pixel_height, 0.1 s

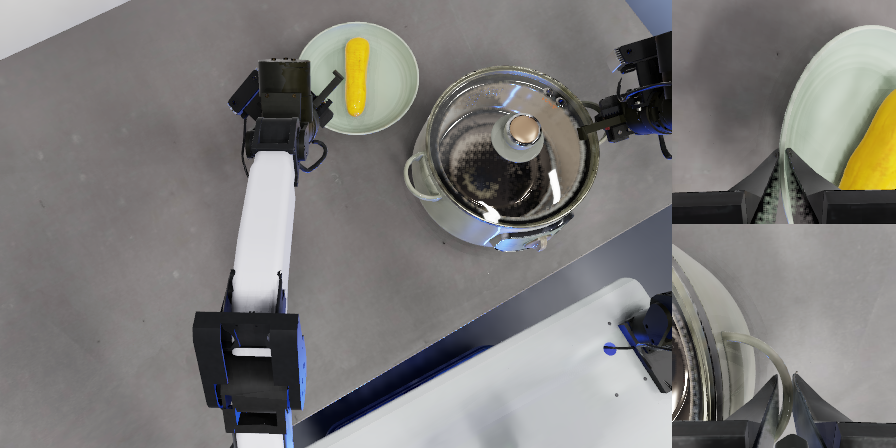R 382 697 320, -10 93 34, 95 -1 30, 8. L -42 748 352, 12 83 54, 68 -47 57, 3. Camera 809, 0 97 23, 100 0 0

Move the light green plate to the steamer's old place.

R602120112500501502492 L300127065501500499497
